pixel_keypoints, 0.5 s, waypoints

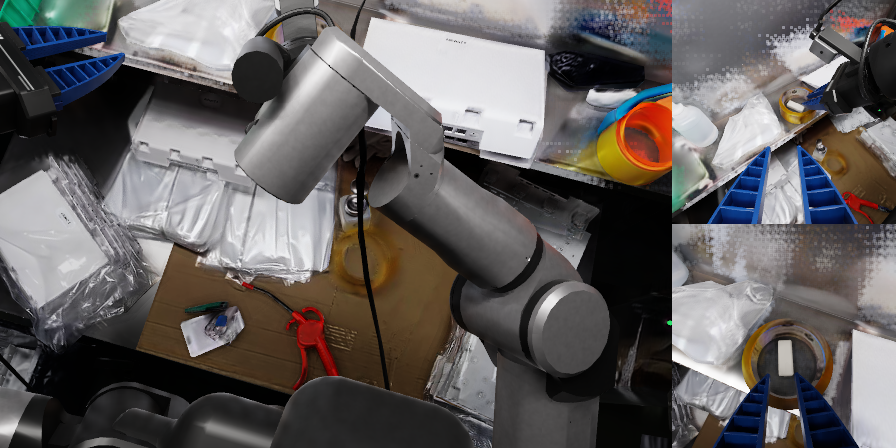R -41 -196 674, -10 -43 90, 99 -14 4, 24. L -221 -162 529, 67 -40 63, 64 74 -21, 26. Camera 1062, 0 -27 -96

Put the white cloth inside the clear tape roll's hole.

R458337416431284419475275420 L137291499280267500255223499
